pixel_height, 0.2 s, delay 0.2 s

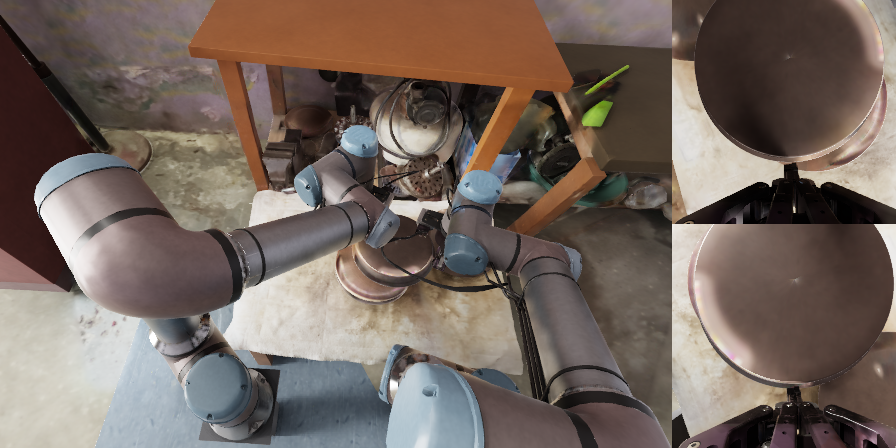R 279 818 444, -1 100 1, 45 0 89, 0. L 62 808 551, 1 100 0, -46 0 -89, 0. Camera 951, 1 82 57, 100 -2 0

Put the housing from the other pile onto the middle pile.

R424267133501500501500 L343230144500502498501
